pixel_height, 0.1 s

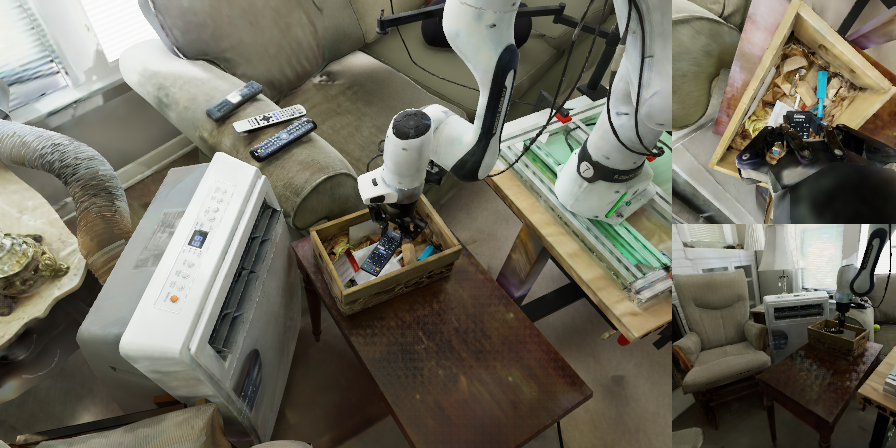R 132 906 643, 0 100 -1, 84 0 -54, 44. Camera 1023, 0 80 60, 100 0 0

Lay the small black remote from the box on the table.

R397222171501499500460
